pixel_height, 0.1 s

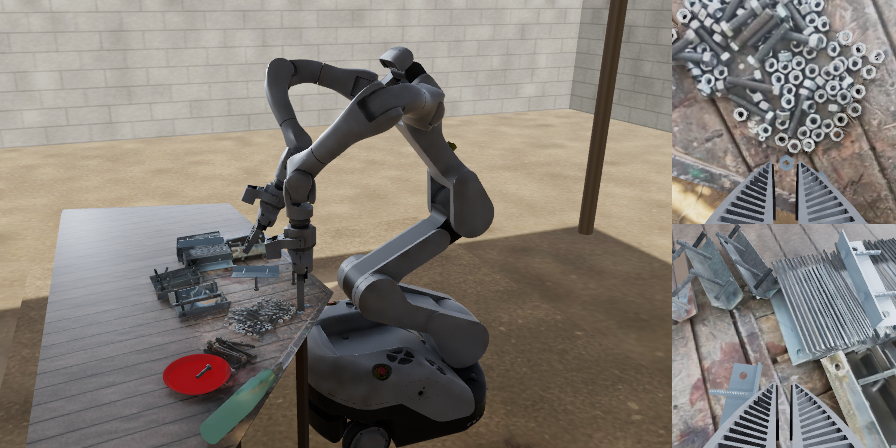R -295 783 1906, -48 88 -3, -10 -2 99, 12. L -100 823 1587, 0 100 0, -5 0 100, 22. Base. Camera 854, 0 34 94, 100 0 0

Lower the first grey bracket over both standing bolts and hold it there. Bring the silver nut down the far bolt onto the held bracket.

R250253062500506505501 L301304032500500500502 B500500500
